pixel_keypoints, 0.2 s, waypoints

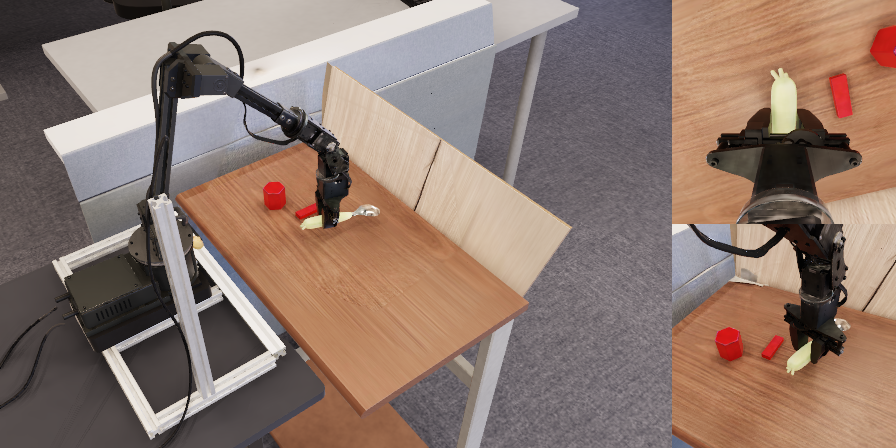R -16 -14 1152, 0 74 67, -31 -64 71, 24. Camera 798, -1 -75 -67

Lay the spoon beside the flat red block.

R477424508482507516477497500
